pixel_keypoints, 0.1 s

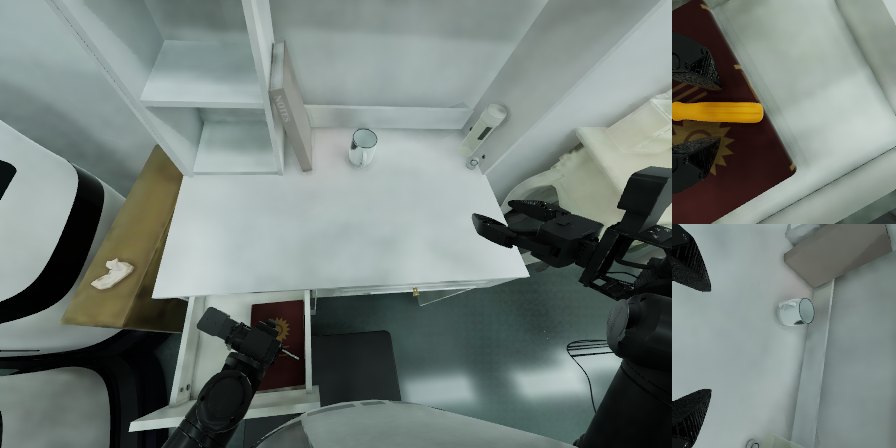R 315 -34 491, -35 -43 83, 93 -28 24, 92. L -203 327 668, -21 38 90, 42 -80 44, 48. Camera 621, 8 -45 -89

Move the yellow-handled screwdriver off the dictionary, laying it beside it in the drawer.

L427676501432665488427679514
